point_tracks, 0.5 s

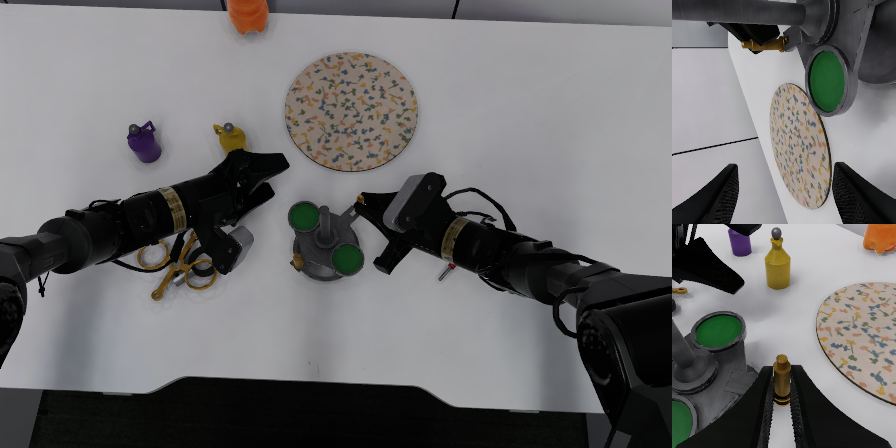R 41 -25 845, -76 -32 57, 54 -80 27, 9. L -86 -60 838, 78 -31 54, -36 48 80, 60. Camera 872, 0 -31 -95
0: (444.5, 234.9, 0.777)
1: (361.1, 213.8, 0.841)
2: (372.7, 196.4, 0.849)
10: (187.7, 205.8, 0.773)
11: (262.6, 194.4, 0.870)
12: (279.3, 161.7, 0.806)

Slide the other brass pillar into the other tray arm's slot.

0: (442.8, 236.4, 0.775)
1: (360.8, 213.1, 0.840)
2: (368.6, 200.9, 0.845)
10: (187.5, 205.8, 0.773)
11: (262.4, 194.5, 0.870)
12: (279.2, 161.5, 0.806)
